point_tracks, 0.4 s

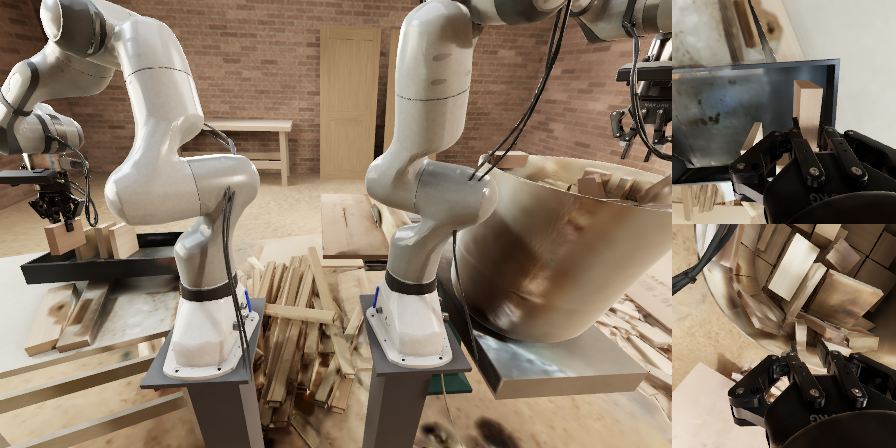R 659 -151 630, 0 92 40, -53 -34 78, 33. L -815 11 864, 0 96 27, -99 3 -12, 24. Camera 533, 3 -89 -45
0: (662.2, 94.9, 0.582)
1: (653.9, 156.9, 0.610)
2: (621.6, 153.2, 0.650)
10: (54.1, 187.8, 0.832)
11: (56.4, 227.9, 0.861)
12: (72.6, 227.5, 0.867)

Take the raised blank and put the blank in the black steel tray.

0: (661.1, 98.3, 0.584)
1: (653.0, 159.9, 0.612)
2: (621.1, 156.1, 0.653)
10: (54.8, 189.9, 0.834)
11: (61.3, 229.7, 0.865)
12: (68.7, 229.5, 0.867)
